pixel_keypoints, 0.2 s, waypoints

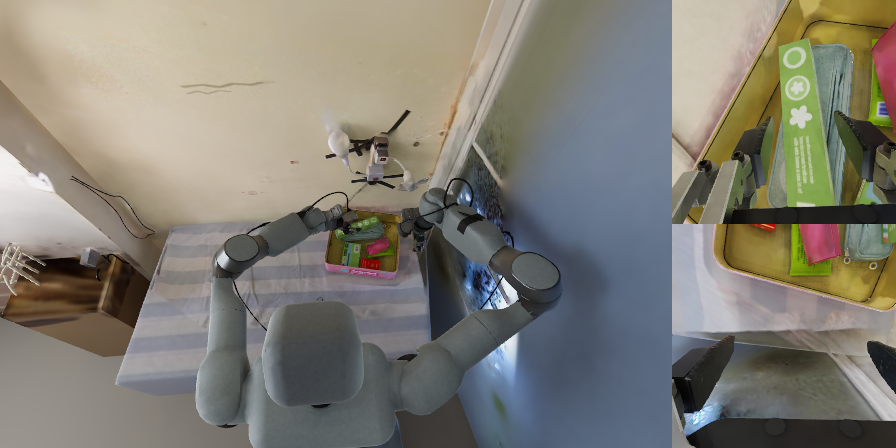R 283 53 1335, -1 34 94, -11 -93 34, 100. L 90 2 1492, 57 6 82, 36 88 -32, 46. Camera 1357, -1 -53 -85

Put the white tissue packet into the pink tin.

R582505500578546499572497501 L505487469525503470519478473
